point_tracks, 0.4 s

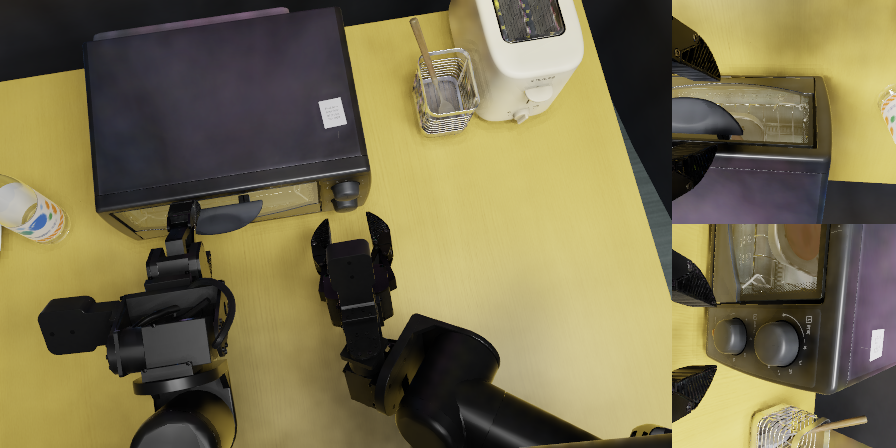R 18 3 922, -8 -66 75, 98 -17 -5, 52. L -173 13 810, -10 -39 91, -12 -91 -40, 56. Camera 977, 0 -24 -97
0: (357.5, 288.8, 0.832)
1: (323.3, 230.5, 0.924)
2: (374.4, 221.5, 0.920)
10: (183.5, 281.2, 0.701)
11: (188.0, 206.6, 0.795)
12: (200.9, 262.2, 0.826)

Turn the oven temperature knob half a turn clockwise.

0: (357.8, 289.9, 0.833)
1: (323.1, 231.9, 0.925)
2: (375.5, 222.9, 0.921)
10: (195.9, 278.0, 0.697)
11: (199.8, 206.5, 0.794)
12: (212.1, 262.7, 0.822)
